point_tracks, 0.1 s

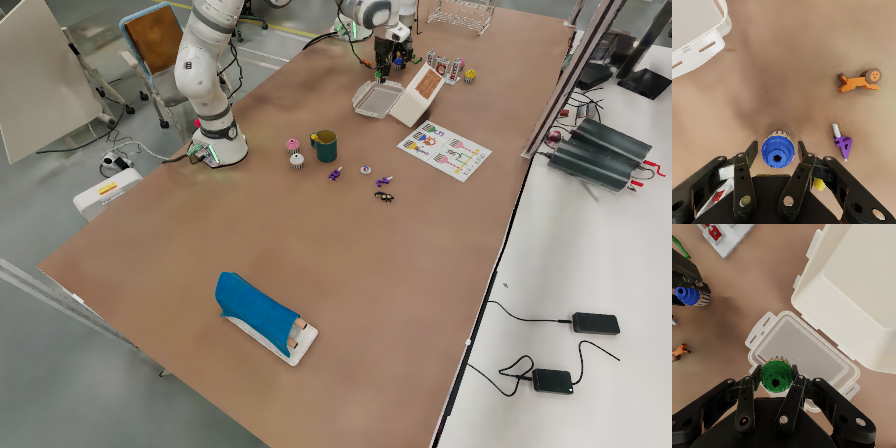R 187 -611 1385, 3 55 83, 19 82 -54, 53. L 294 -751 1570, 3 59 81, -53 -68 51, 67. Camera 858, -3 -59 -81
0: (383.9, 47.8, 1.284)
1: (378.9, 71.5, 1.404)
2: (383.6, 81.6, 1.365)
10: (402.0, 37.4, 1.473)
11: (393.0, 60.1, 1.592)
12: (404.5, 68.1, 1.547)

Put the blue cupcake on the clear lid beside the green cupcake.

0: (384.8, 47.9, 1.296)
1: (380.0, 72.6, 1.414)
2: (384.7, 81.9, 1.371)
10: (402.0, 37.5, 1.473)
11: (393.1, 60.1, 1.592)
12: (404.5, 68.1, 1.547)
